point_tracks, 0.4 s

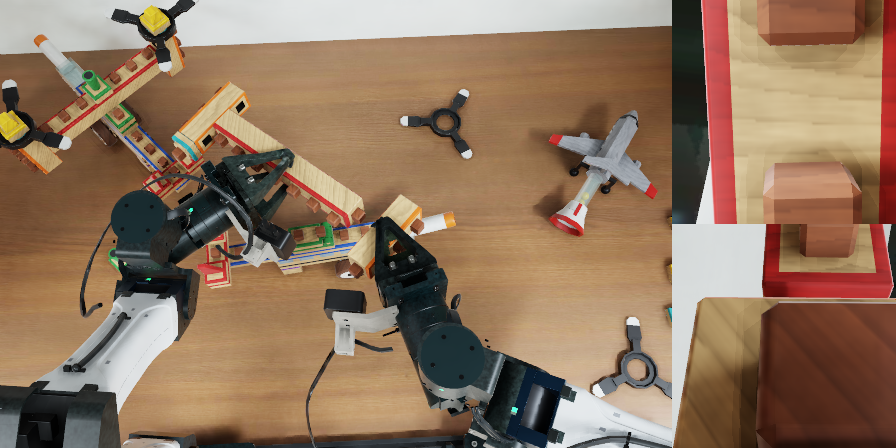R 61 13 641, -31 -83 46, -13 -44 -89, 31. L -62 -70 693, 82 -56 15, 13 42 90, 32. Camera 893, -1 -36 -93
0: (428.8, 332.0, 0.586)
1: (389.9, 244.8, 0.664)
2: (387.7, 225.9, 0.618)
10: (203.8, 221.3, 0.676)
11: (290.2, 177.9, 0.717)
12: (281.5, 156.4, 0.670)

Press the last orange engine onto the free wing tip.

0: (427.5, 331.4, 0.584)
1: (387.2, 238.6, 0.648)
2: (386.3, 231.2, 0.630)
10: (203.9, 221.4, 0.675)
11: (287.7, 171.6, 0.702)
12: (284.3, 163.3, 0.684)
